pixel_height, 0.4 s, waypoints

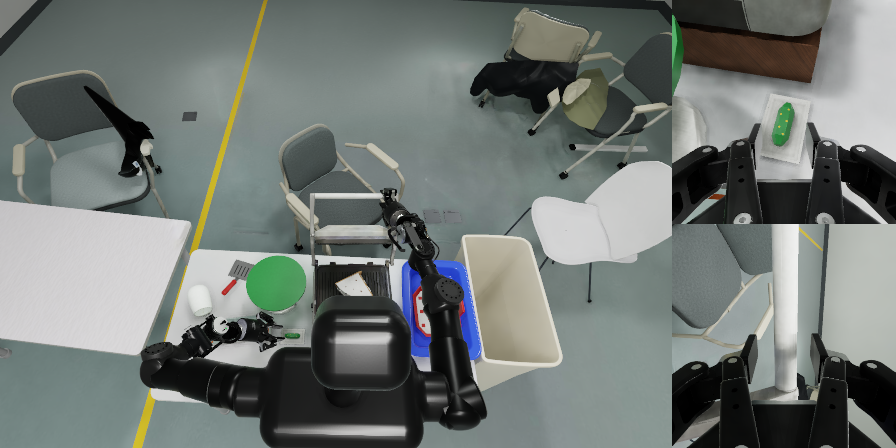R 197 1061 813, -20 46 87, 0 -88 47, 47. L -169 1345 407, 69 71 15, 21 0 -98, 41. Camera 1423, 2 84 55, 100 -2 0

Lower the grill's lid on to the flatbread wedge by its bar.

R381197360501499500456 L280333078500500500501
